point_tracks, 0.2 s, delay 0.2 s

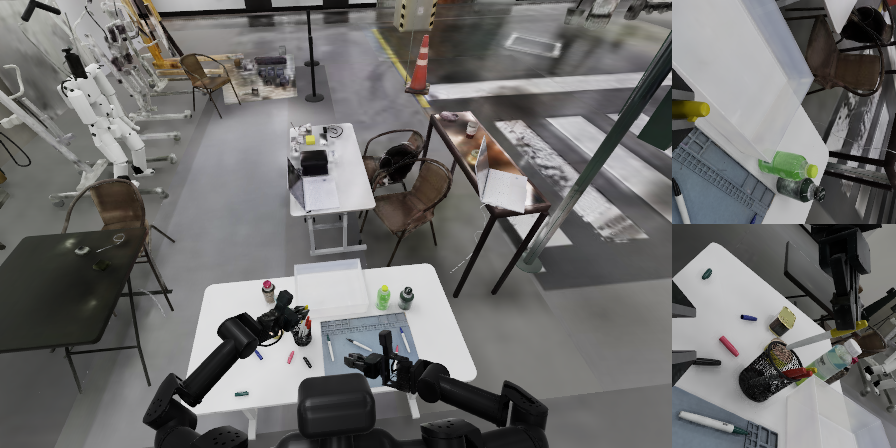R 51 495 1133, -83 2 56, 56 -3 83, 24. L -126 345 1222, 60 -5 80, 73 45 -52, 14. Camera 1349, -2 -70 -71
0: (379.5, 367.1, 1.065)
1: (346.6, 361.6, 1.114)
2: (353.0, 356.8, 1.151)
10: (281.8, 320.4, 1.126)
11: (307.1, 313.9, 1.213)
12: (301.4, 308.8, 1.230)

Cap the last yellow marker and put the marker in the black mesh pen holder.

0: (379.5, 367.9, 1.065)
1: (346.5, 362.6, 1.113)
2: (353.0, 357.7, 1.151)
10: (280.3, 325.9, 1.158)
11: (303.3, 317.6, 1.251)
12: (300.0, 314.6, 1.261)
